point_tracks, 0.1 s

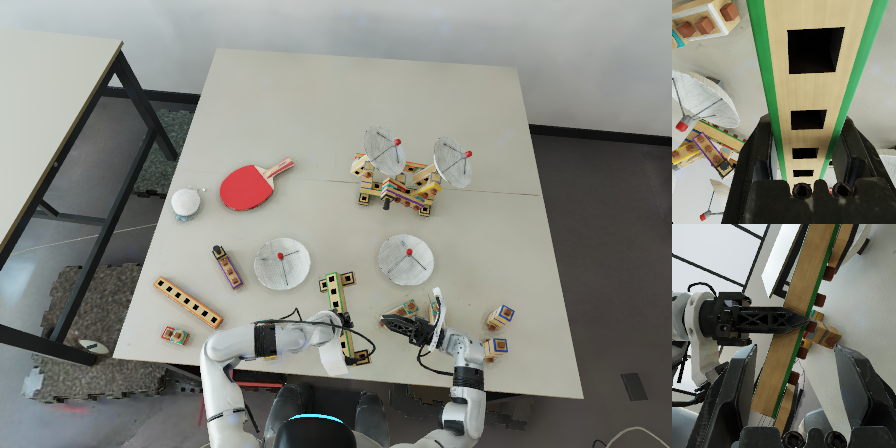R 119 225 911, -94 -29 20, 18 8 98, 50. L 12 229 940, 30 6 95, -92 29 27, 31. Camera 1050, 1 -47 -88
0: (436.8, 337.1, 0.887)
1: (385.7, 322.0, 0.876)
2: (387.2, 317.2, 0.945)
10: (325.0, 327.7, 0.826)
11: (331.3, 320.6, 0.947)
12: (350.8, 315.8, 0.933)

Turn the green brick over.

0: (445.0, 339.0, 0.882)
1: (393.3, 322.1, 0.879)
2: (396.3, 316.8, 0.947)
10: (335.9, 326.4, 0.844)
11: (336.9, 322.2, 0.963)
12: (344.6, 320.3, 0.961)
